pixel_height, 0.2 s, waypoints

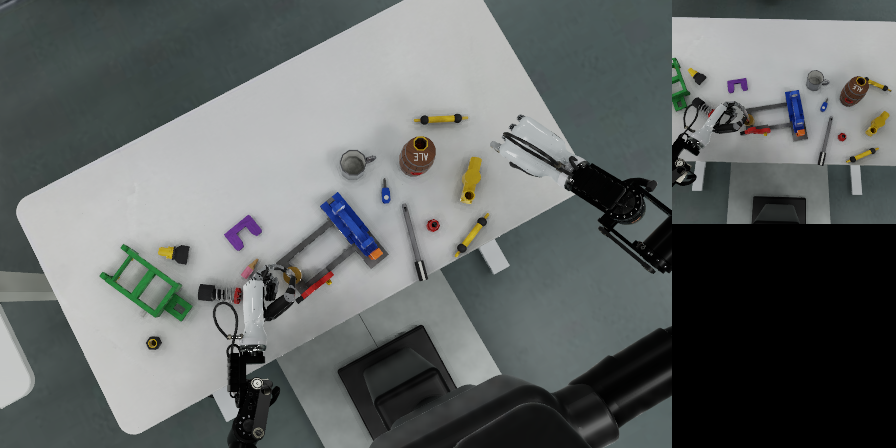R 323 1141 253, -34 93 -15, -73 -17 66, 26, tips -67 133 179, -67 175 195, -65 125 143, -84 131 131, -103 137 120. L -94 1314 37, 78 0 62, -62 -1 78, 12, tips 39 118 194, 42 165 208, 45 124 155, 66 127 146, 87 134 139. Camera 1395, 0 99 11, 100 0 0

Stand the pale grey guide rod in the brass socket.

R506157254500500500503i500500500 L291274081500500500488i500500500
